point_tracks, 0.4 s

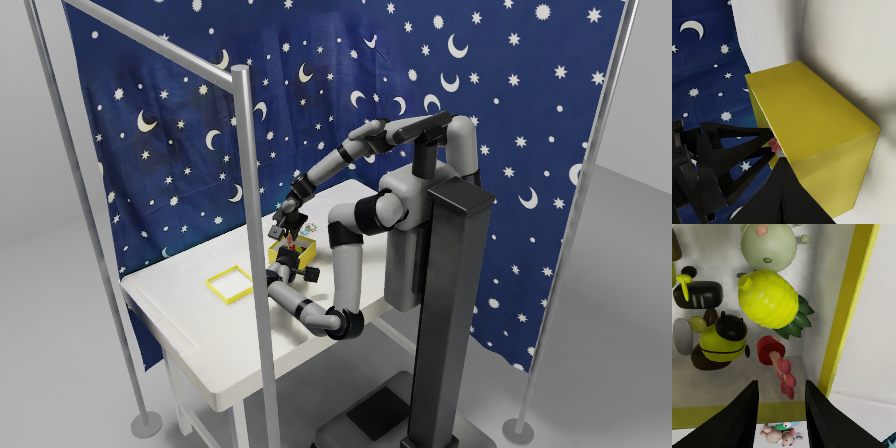R -152 41 2029, -3 72 69, -89 -33 30, 29. L -132 105 1923, 25 -22 94, -26 92 29, 0. Camera 1241, 0 -83 -56
0: (289.9, 209.8, 1.945)
1: (297.0, 238.6, 2.021)
2: (284.3, 233.6, 2.036)
10: (282.0, 268.0, 1.810)
11: (293.9, 259.8, 1.926)
12: (295.4, 254.1, 1.920)

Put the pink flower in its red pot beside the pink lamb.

0: (289.4, 214.3, 1.956)
1: (295.8, 242.6, 2.032)
2: (284.6, 238.3, 2.045)
10: (282.5, 270.2, 1.818)
11: (294.0, 261.8, 1.934)
12: (295.5, 256.2, 1.928)
